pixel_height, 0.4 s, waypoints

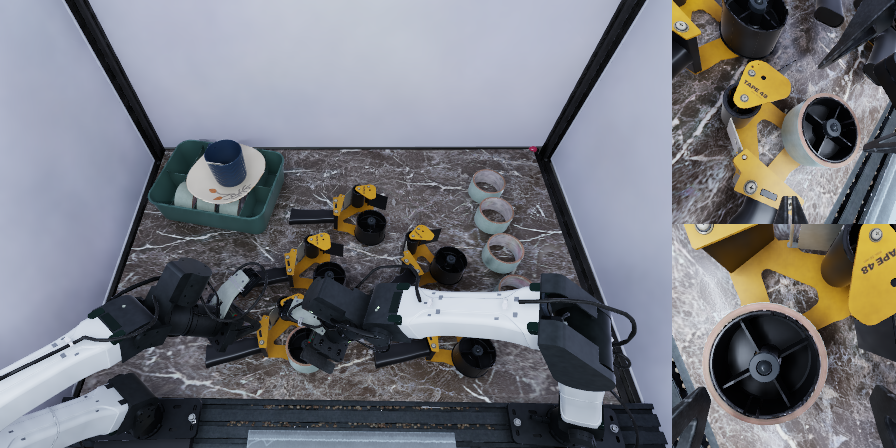R -55 777 269, -49 86 15, 35 3 94, 94. L -174 745 277, 66 73 18, 61 -39 -69, 2. Camera 860, -2 82 57, 100 2 0

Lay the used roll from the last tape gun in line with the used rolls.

R307338089500496502501 L256326114499501498500
